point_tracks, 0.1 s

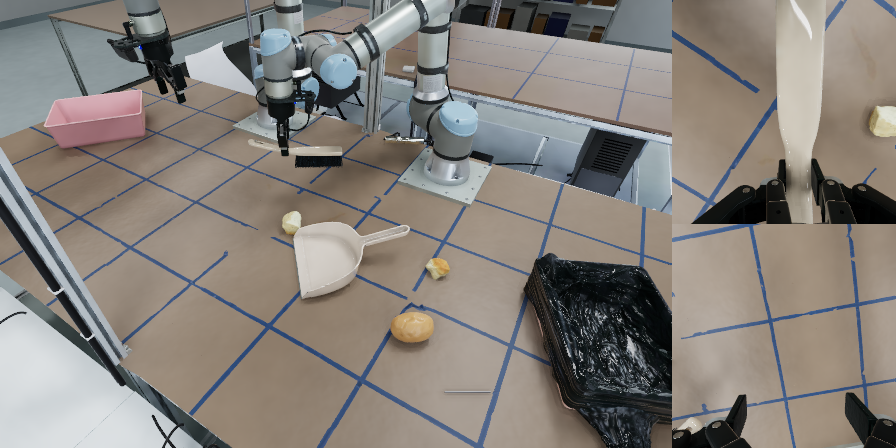R -447 -346 1082, 4 73 68, -74 -44 51, 87. L -151 -219 1166, 0 76 66, 5 65 -75, 26. Camera 763, 0 -76 -65
0: (158.4, 53.6, 1.000)
1: (184.1, 103.9, 1.055)
2: (163.4, 93.0, 1.109)
10: (281.7, 111.8, 1.087)
11: (284.8, 154.0, 1.149)
12: (285.6, 146.1, 1.183)

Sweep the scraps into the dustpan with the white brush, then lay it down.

10: (272.9, 134.1, 0.986)
11: (277.6, 176.2, 1.058)
12: (277.0, 172.2, 1.072)
